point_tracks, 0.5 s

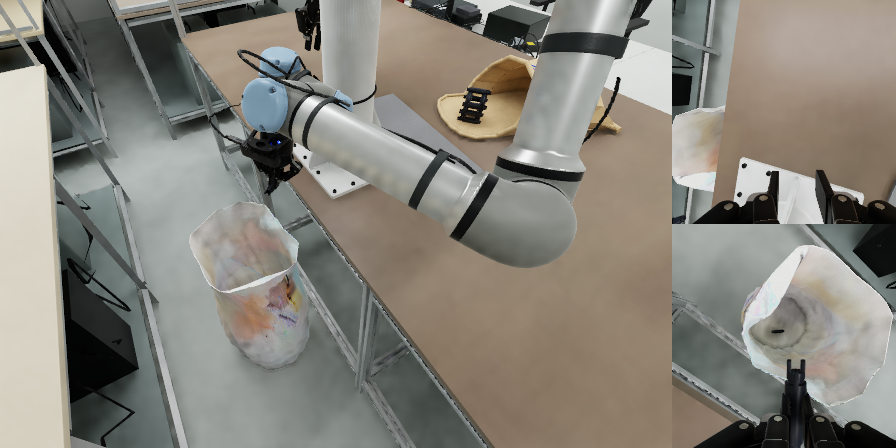R -157 -104 858, -19 63 76, -92 -39 9, 12. L -68 -516 979, -20 74 64, 73 -32 61, 33. Camera 634, -2 -66 -75
0: (276.9, 144.7, 0.767)
1: (279.6, 185.1, 0.856)
2: (268.3, 180.4, 0.859)
10: (319.7, -3.0, 0.903)
11: (319.5, 45.5, 0.995)
12: (305.5, 45.6, 0.963)

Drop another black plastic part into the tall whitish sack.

0: (222.4, 152.1, 0.771)
1: (226.3, 190.2, 0.860)
2: (219.1, 187.1, 0.861)
10: (319.7, -3.0, 0.903)
11: (319.5, 45.6, 0.995)
12: (305.4, 45.6, 0.963)
